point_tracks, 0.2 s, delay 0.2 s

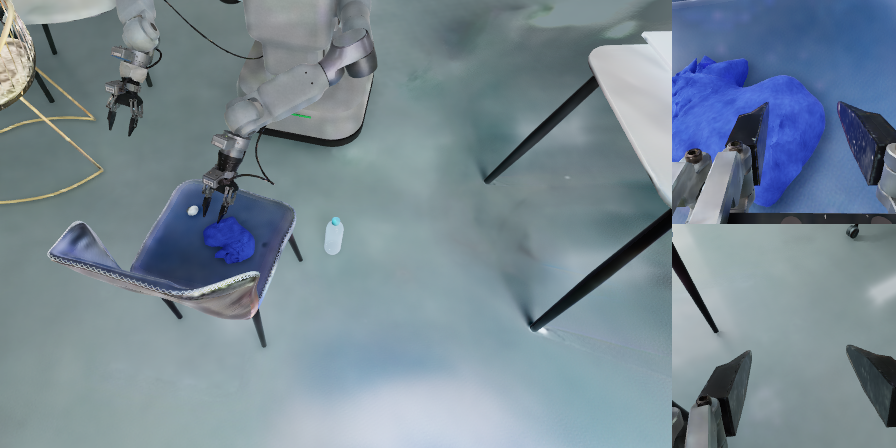R -673 -292 1385, -30 94 17, -94 -32 12, 66. L -354 -21 1267, -35 91 23, -90 -39 18, 45. Camera 1610, 6 -51 -86
0: (128.6, 92.4, 1.364)
1: (132.3, 134.6, 1.379)
2: (108.1, 126.4, 1.390)
10: (224.1, 177.4, 1.238)
11: (202.3, 212.3, 1.272)
12: (221.7, 221.1, 1.261)

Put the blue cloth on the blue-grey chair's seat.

0: (128.5, 92.3, 1.364)
1: (132.5, 134.6, 1.379)
2: (107.9, 126.3, 1.390)
10: (225.1, 173.1, 1.233)
11: (203.1, 208.2, 1.267)
12: (222.7, 217.1, 1.256)
